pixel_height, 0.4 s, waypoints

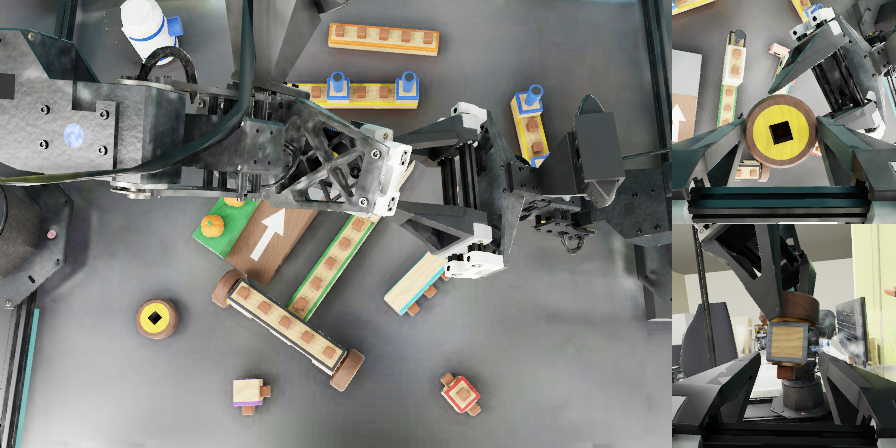R 27 473 162, -91 -42 3, -1 10 99, 45. L -8 432 164, 47 85 26, 85 -34 -41, 51. Camera 774, -4 97 25, 100 4 0

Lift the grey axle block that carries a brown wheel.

R451186277500500500501 L329170320491499515460
